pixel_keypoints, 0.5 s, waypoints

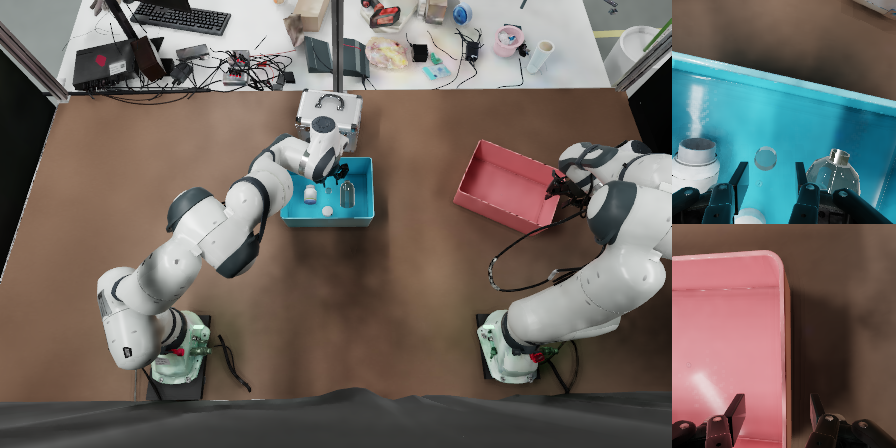R 757 -80 1331, -12 32 94, 88 46 -5, 58. L -21 -152 1412, 4 37 93, 98 -21 4, 42. Camera 1315, -1 -37 -93

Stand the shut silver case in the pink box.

R740447513706461512726476511 L491405468499431471485434470
